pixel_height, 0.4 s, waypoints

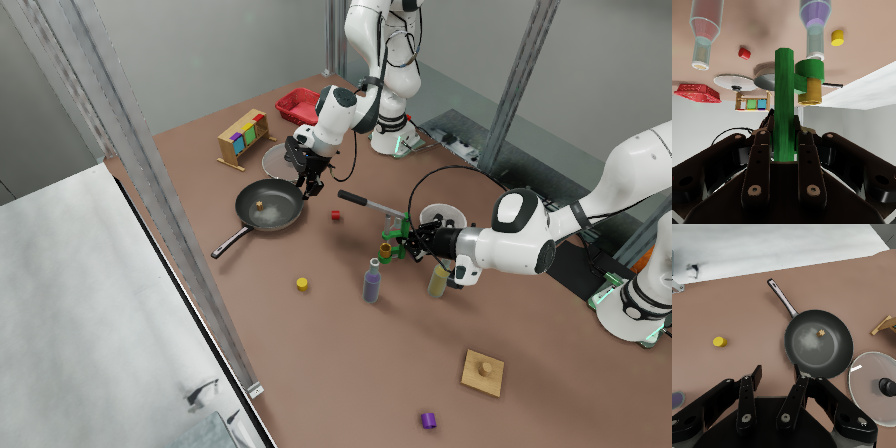R -107 891 899, -38 92 -8, -39 -8 92, 57. L 175 802 639, -67 51 54, -61 3 -79, 21. Camera 1100, 0 76 65, 100 0 0

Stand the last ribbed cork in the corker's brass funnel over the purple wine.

R282194139500551534499 L394236298502501504479
